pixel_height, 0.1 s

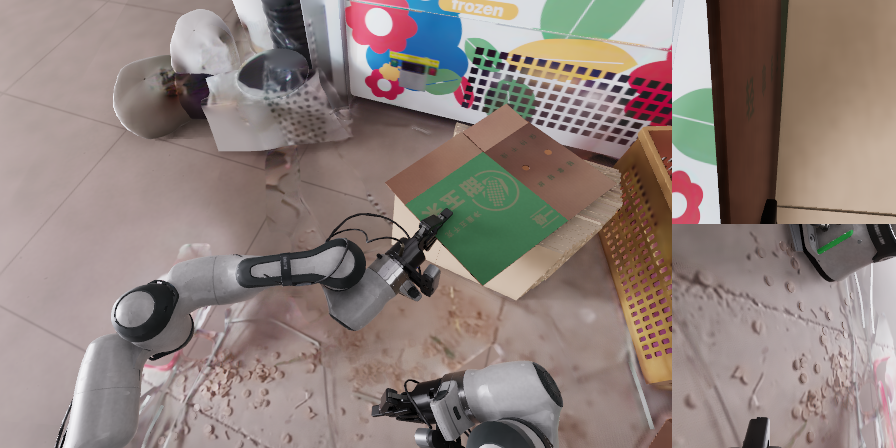R 0 886 42, -79 61 -8, -60 -75 28, 0. L 185 773 450, 73 -8 68, 8 100 3, 6. Camera 1097, -9 87 49, 100 10 0

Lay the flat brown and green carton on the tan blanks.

R377411211500500500499 L446215327500500500499
